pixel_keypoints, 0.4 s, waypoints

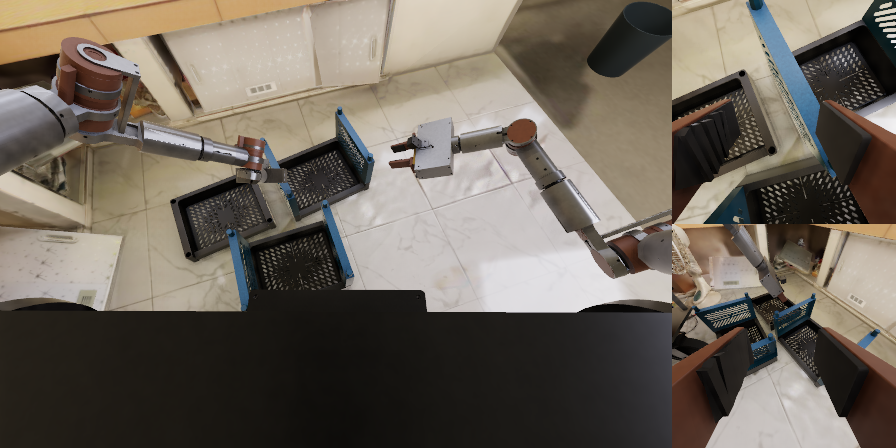R 163 -184 738, -85 5 53, 18 -91 37, 44. L -238 -170 955, -7 -17 98, 100 -1 7, 55. Base. Head 0 68. Camera 1112, 0 -37 -93

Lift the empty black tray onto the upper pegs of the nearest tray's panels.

R583405594544431609553410622 L426428500442429500423428500 B500500500 E500499
